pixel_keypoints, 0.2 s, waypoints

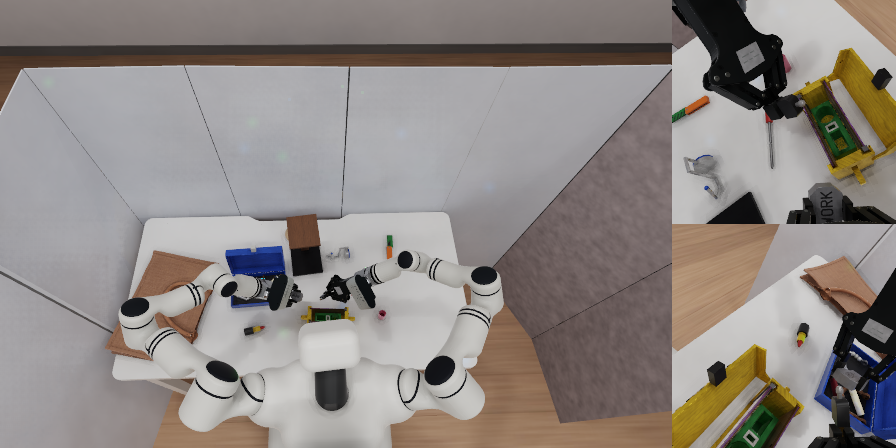R -27 219 1278, -72 35 60, -48 -88 -6, 4. L -132 230 1299, 48 25 84, -32 94 -9, 29. Camera 1395, 2 -49 -87

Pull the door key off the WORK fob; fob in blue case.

R520590498492608498491601500 L433597509454609511455599510
